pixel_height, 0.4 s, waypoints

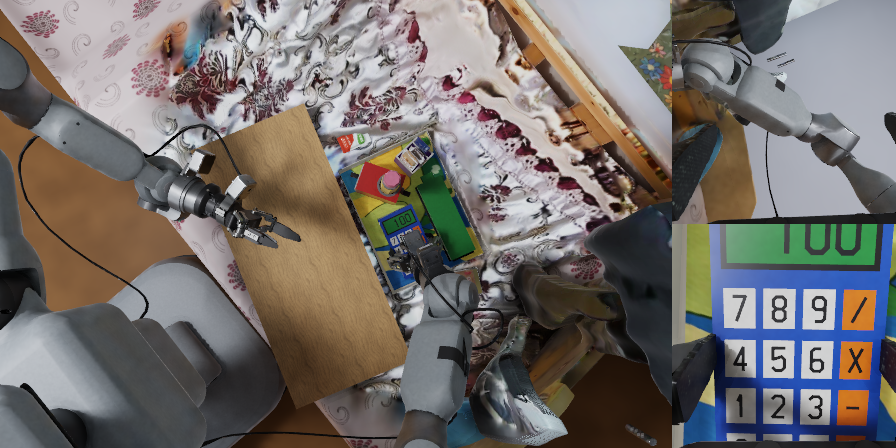R 156 1346 20, -14 92 36, 91 -3 42, 88. L -96 995 11, 87 -22 -44, -30 -95 -12, 99. Camera 1390, -1 100 5, 100 1 0

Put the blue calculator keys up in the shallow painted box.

R408242040500500500458 L290244395500500500501
